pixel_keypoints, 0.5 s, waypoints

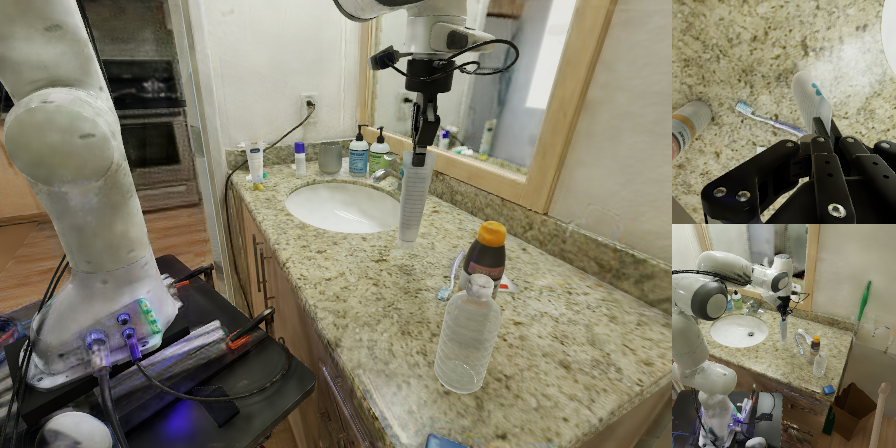R 149 -118 599, -2 90 44, 6 -44 90, 5. Camera 382, 1 -90 -45

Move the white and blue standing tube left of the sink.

R551284775550369756547368741
